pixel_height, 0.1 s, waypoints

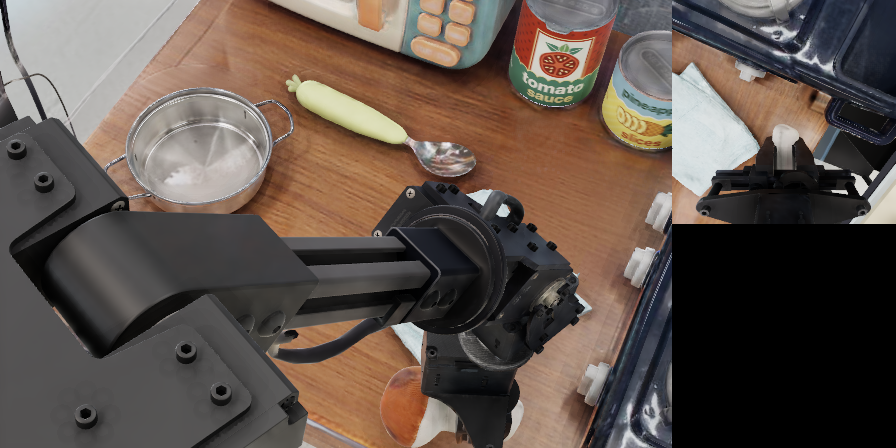R 81 554 230, 0 100 0, -5 0 -100, 19. Camera 597, 0 84 54, 100 0 0

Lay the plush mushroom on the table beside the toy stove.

R476431023499519501496
